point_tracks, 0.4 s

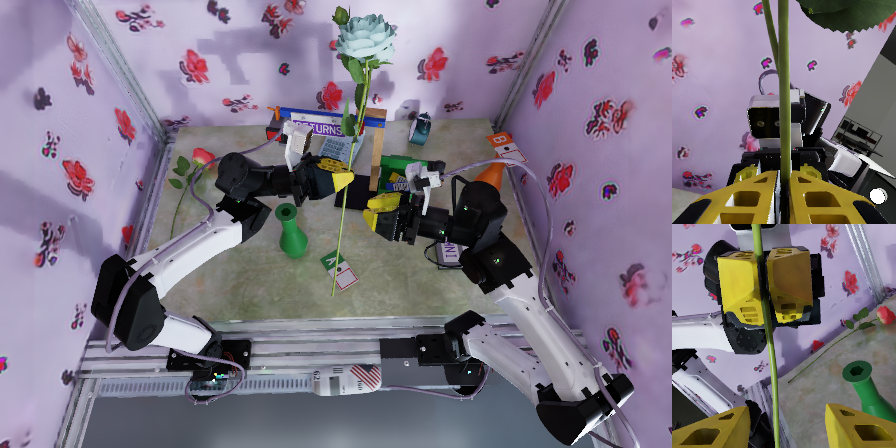R 66 -26 673, -95 -22 20, 28 -48 83, 37. L 20 -85 642, 95 -3 -31, -25 51 -82, 4. Camera 942, -2 -51 -86
0: (438.2, 224.0, 0.649)
1: (368.9, 216.9, 0.649)
2: (375.2, 203.0, 0.697)
10: (285.0, 180.1, 0.679)
11: (345.6, 178.4, 0.632)
12: (348.7, 172.8, 0.652)

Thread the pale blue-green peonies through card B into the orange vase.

0: (440.7, 224.2, 0.639)
1: (370.6, 216.7, 0.635)
2: (376.0, 201.5, 0.680)
10: (285.1, 180.1, 0.679)
11: (346.0, 177.9, 0.634)
12: (348.5, 173.2, 0.651)
